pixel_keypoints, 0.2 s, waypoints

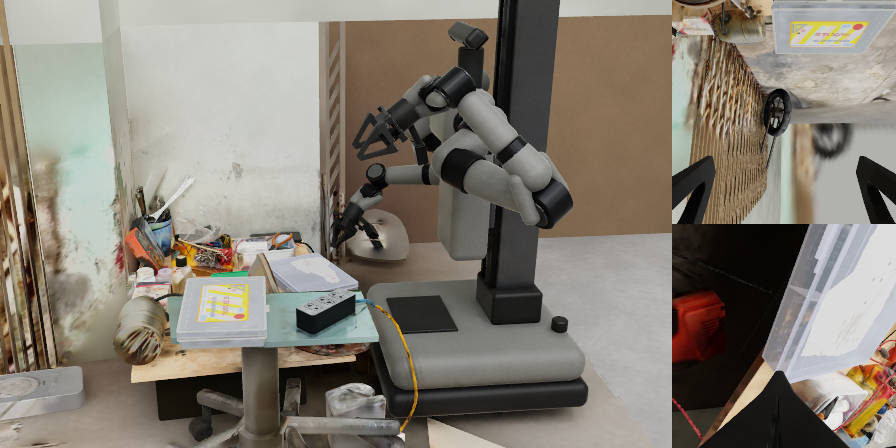R -4 61 2379, -51 86 1, -50 -29 -81, 0. L 51 -154 1614, -77 61 16, 8 35 -93, 89. Camera 946, 0 -94 -34

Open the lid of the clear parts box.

R517491502497542500494539500
